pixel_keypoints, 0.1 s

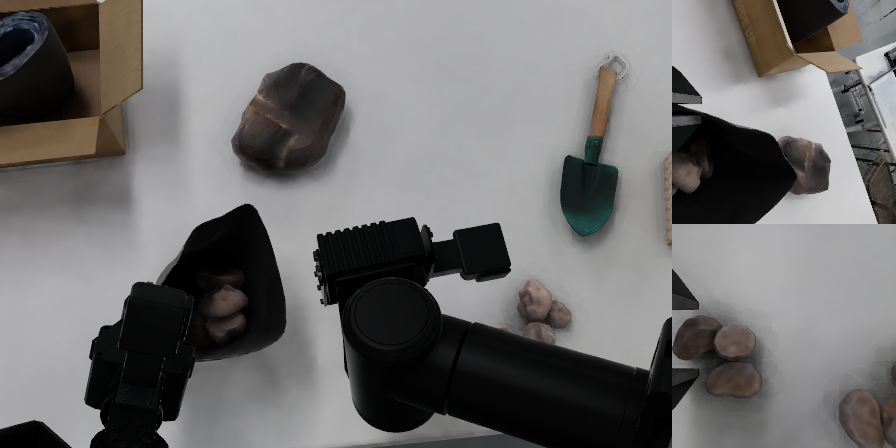R 34 94 1013, 0 32 95, 21 93 -31, 44. L -169 74 900, -4 -52 85, 96 22 17, 9. Camera 1031, 0 -31 -95

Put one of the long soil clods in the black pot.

R535594510526596508537678510 L301748500330622499309616501
